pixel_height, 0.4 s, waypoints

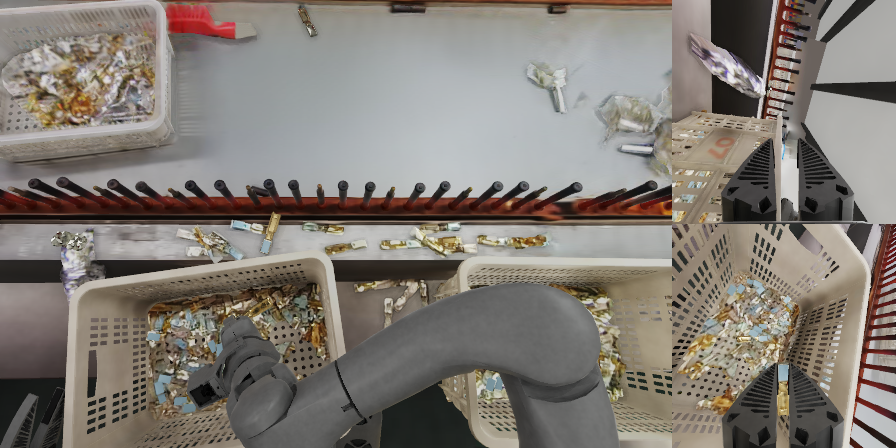R -197 769 -9, -36 89 27, -45 -42 79, 18. L -522 725 -139, 20 -8 98, -20 -98 -4, 43. Camera 1004, 2 96 27, 100 -2 0

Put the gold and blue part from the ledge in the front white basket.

R222325131509506508482 L045400280500500500499
